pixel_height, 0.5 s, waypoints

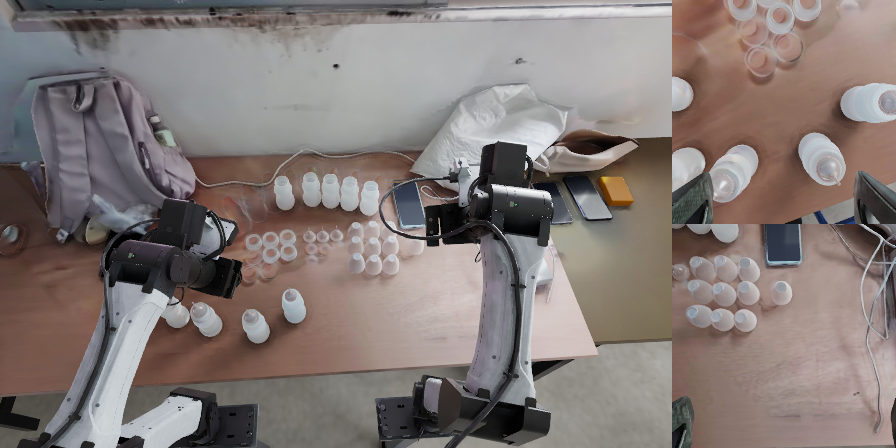R 215 608 393, 0 88 48, 100 -2 4, 98. L -229 691 343, 11 91 39, 96 1 -29, 69. Camera 933, -1 83 55, 100 1 0

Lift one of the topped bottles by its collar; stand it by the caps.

L274298176499535500499
